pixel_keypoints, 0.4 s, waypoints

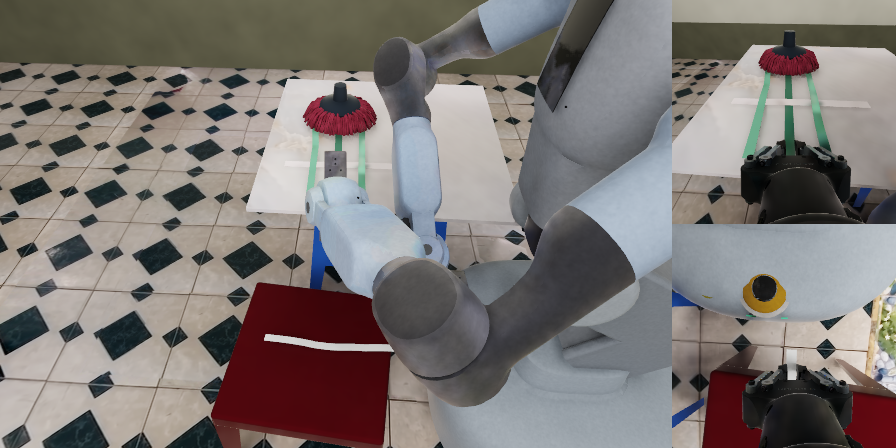R 149 267 1006, 0 72 70, 0 70 -72, 15. L 3 -67 1046, 1 -13 99, 100 1 -1, 16. Camera 692, 0 -72 -70

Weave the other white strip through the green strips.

R576624480569666479570682485 L501461499507456499495456499
